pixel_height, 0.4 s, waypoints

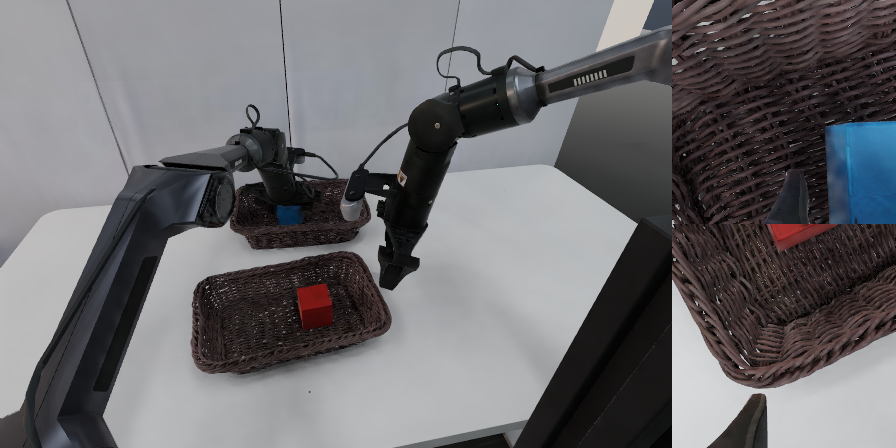R 83 376 446, -18 98 5, 19 -2 98, 99. L -102 461 708, 8 89 45, 98 0 -19, 75. Camera 517, 0 58 82, 100 0 0

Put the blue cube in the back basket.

R390257142500500500501 L286191116501500500524
